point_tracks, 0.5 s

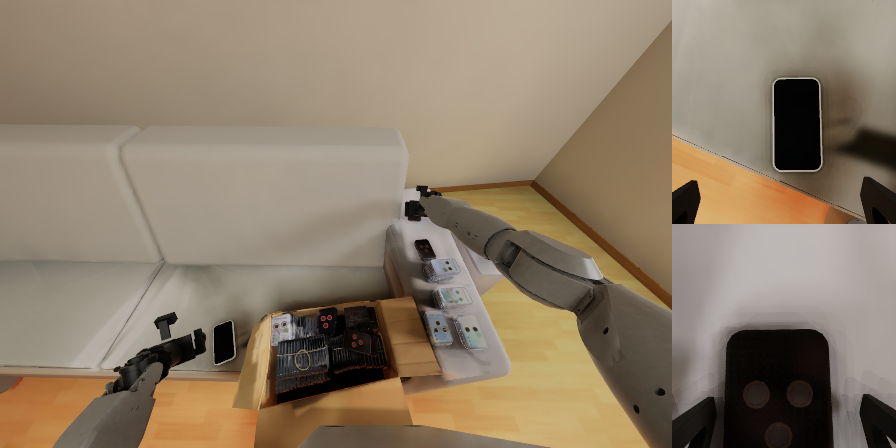R 376 -57 1007, 6 12 99, 100 7 -7, 80. L -458 369 656, -18 22 96, 93 -27 24, 89. Base. Camera 971, 0 -66 -75
0: (424.1, 206.8, 0.888)
1: (404.6, 211.3, 1.011)
2: (426.2, 212.6, 1.003)
10: (165.0, 358.4, 0.541)
11: (206.8, 336.3, 0.669)
12: (168.1, 350.7, 0.643)
base: (0.000, 0.000, 0.000)

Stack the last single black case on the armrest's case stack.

0: (423.8, 207.2, 0.893)
1: (404.2, 211.4, 1.016)
2: (425.8, 212.8, 1.009)
10: (165.0, 358.3, 0.541)
11: (206.9, 336.2, 0.669)
12: (168.1, 350.6, 0.643)
